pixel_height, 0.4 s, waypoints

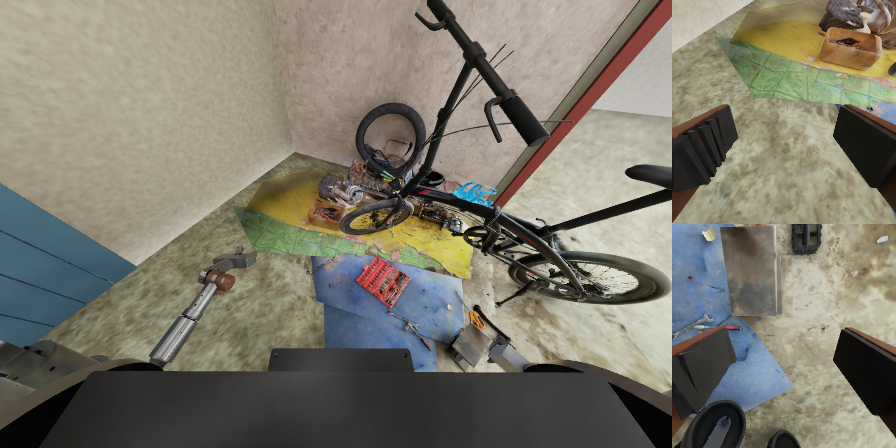R 575 849 52, 13 99 9, 60 0 -80, 72. L -452 783 499, 1 68 73, 100 -2 1, 72. Base. Camera 1133, -1 75 66, 100 2 0

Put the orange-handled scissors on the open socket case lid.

R504371285500500500500 L247255350 B519495517
